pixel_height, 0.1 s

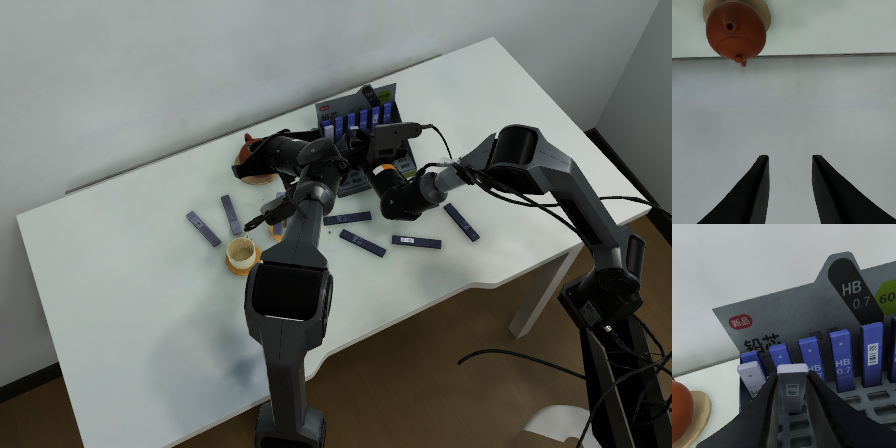R 41 1016 868, -38 20 90, 92 22 33, 17. L -130 883 725, -51 58 63, -81 -9 -58, 26. Camera 1123, 0 84 54, 100 0 0

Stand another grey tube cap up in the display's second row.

R353132116501499501485 L261148240500500500499
